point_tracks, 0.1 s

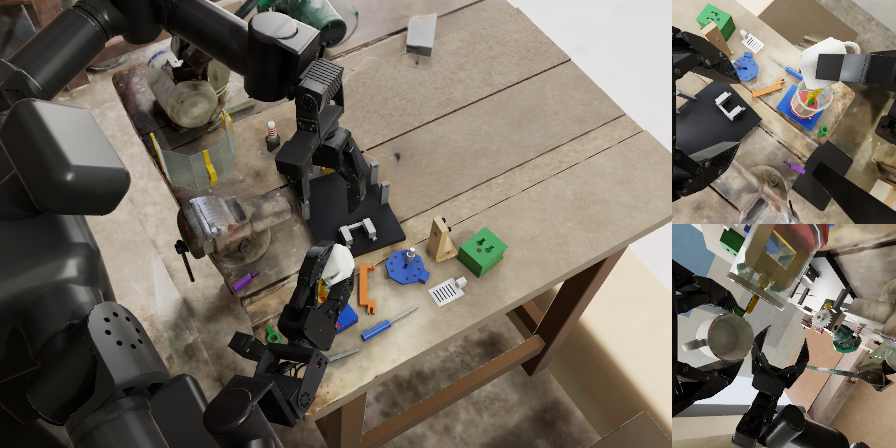R 2 51 1164, 35 -83 43, -49 -56 -67, 60. L -12 -33 1263, 6 72 69, -92 -23 32, 84. Camera 1211, 0 -55 -84
0: (310.5, 319.4, 1.112)
1: (348.8, 267.4, 1.191)
2: (325.2, 241.9, 1.137)
10: (324.4, 152.8, 1.180)
11: (303.0, 199.3, 1.279)
12: (356.0, 212.3, 1.246)

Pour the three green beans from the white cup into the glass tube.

0: (310.3, 323.1, 1.119)
1: (341.7, 262.9, 1.180)
2: (327.1, 251.3, 1.156)
10: (324.3, 152.8, 1.180)
11: (302.8, 199.2, 1.280)
12: (356.0, 212.3, 1.246)
